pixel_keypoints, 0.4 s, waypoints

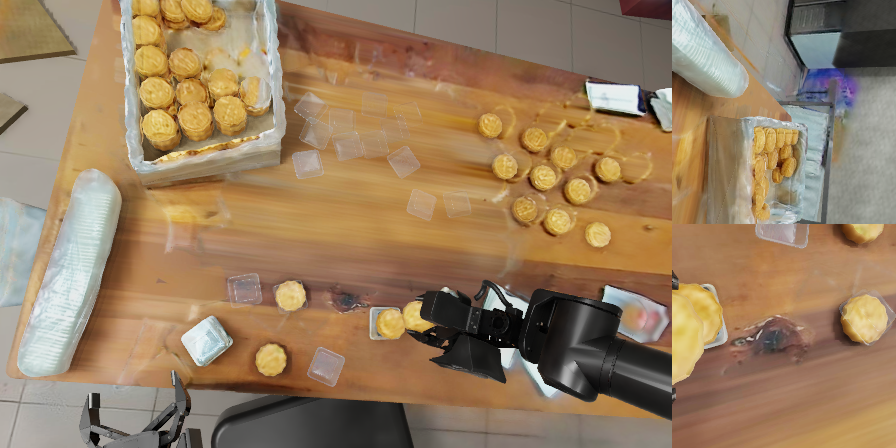R 161 180 829, -54 6 84, 30 -92 26, 57. L -303 224 638, -27 -88 39, 96 -20 21, 105. Camera 948, 19 -20 -96

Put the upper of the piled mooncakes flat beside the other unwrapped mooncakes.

R661599579605605571624570577
